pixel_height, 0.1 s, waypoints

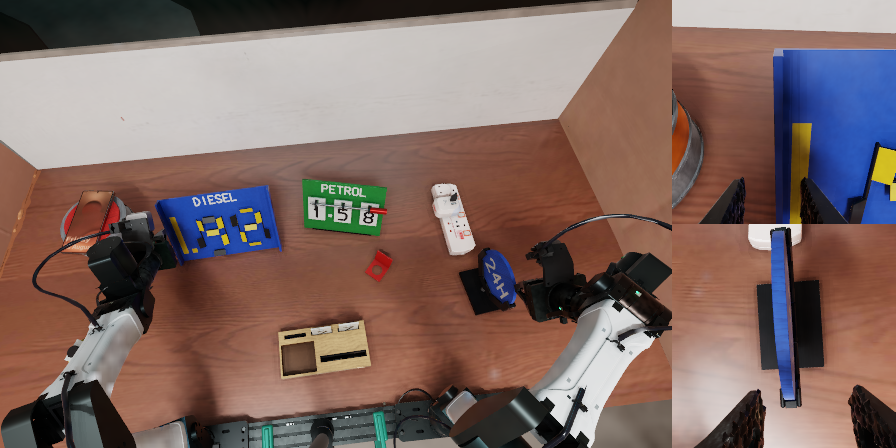R 366 693 201, -11 88 47, 98 0 22, 42. L -419 730 338, -13 50 86, 99 0 15, 24. Camera 878, -2 89 45, 100 2 0

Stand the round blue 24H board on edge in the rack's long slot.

R526288188501499501499 L157236148500500500499
